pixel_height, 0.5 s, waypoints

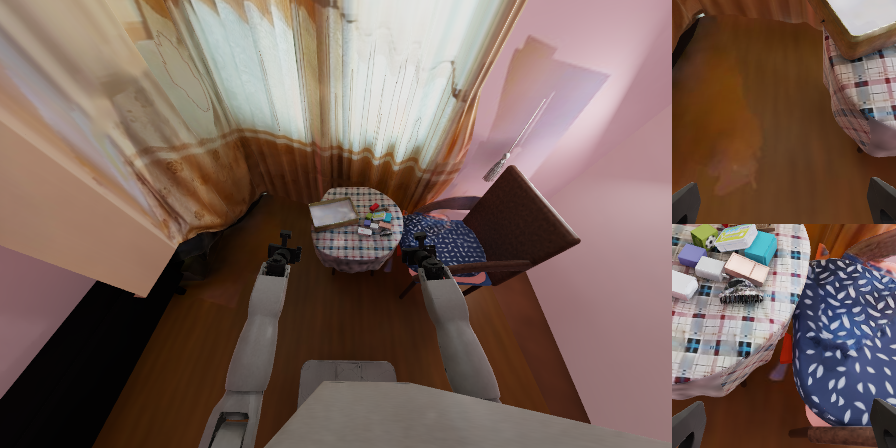R 349 745 420, 9 63 77, 99 -16 2, 89. L -223 748 429, -6 65 76, 98 17 -6, 89. Base. Camera 966, 0 80 60, 100 0 0

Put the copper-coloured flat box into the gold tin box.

L287248218500500500501 B515500508
